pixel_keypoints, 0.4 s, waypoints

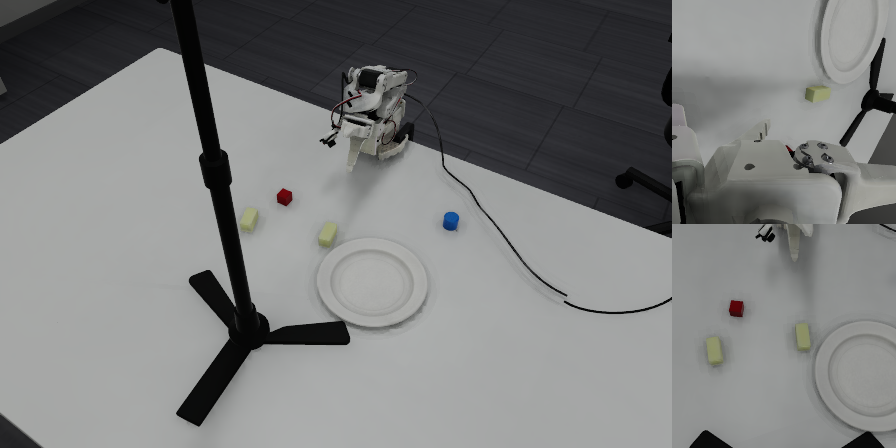R 20 -98 973, -23 94 24, -20 20 -96, 115. Camera 712, 0 -68 -73

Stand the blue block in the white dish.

R530319492517416494514433493
